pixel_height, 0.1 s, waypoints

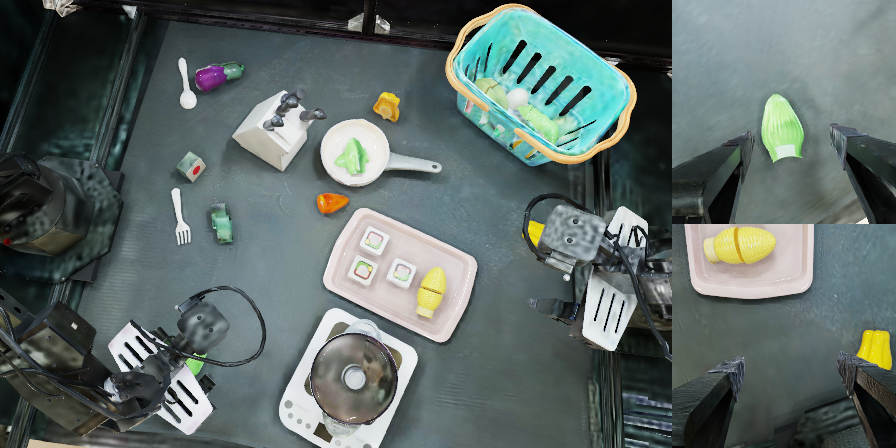R 273 547 78, -32 94 15, 43 1 90, 62. L -205 660 -32, 11 99 12, 73 0 -68, 51. Camera 699, 1 96 26, 100 -1 0

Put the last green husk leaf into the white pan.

R545279153500500500501 L190365037500500501501
